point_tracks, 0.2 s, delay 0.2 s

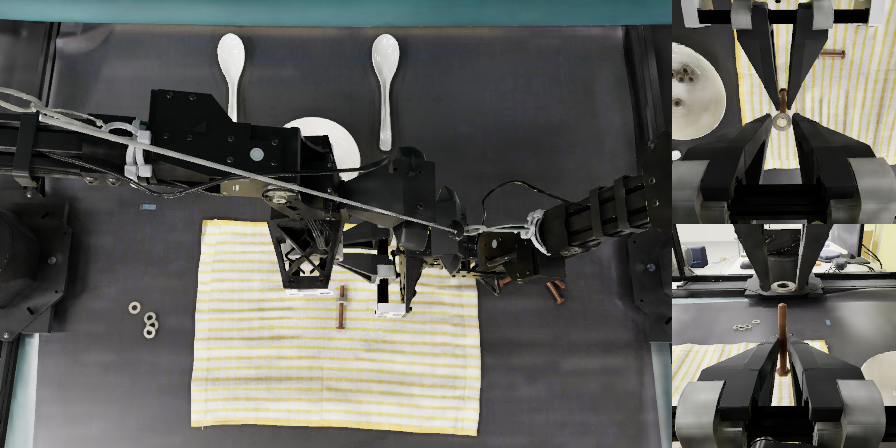R -11 33 714, -100 -2 -2, 1 -96 28, 4. L -16 16 660, 12 28 95, -1 96 -28, 14. Camera 797, -1 -27 -96
0: (425.9, 252.9, 0.716)
1: (326.3, 261.0, 0.710)
2: (326.6, 241.4, 0.717)
10: (302.5, 204.2, 0.546)
11: (321.4, 253.0, 0.655)
12: (321.9, 223.4, 0.665)

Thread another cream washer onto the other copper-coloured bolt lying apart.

0: (425.9, 252.9, 0.716)
1: (326.3, 259.3, 0.711)
2: (326.6, 243.1, 0.717)
10: (304.4, 207.2, 0.554)
11: (320.6, 248.8, 0.666)
12: (320.9, 231.7, 0.672)
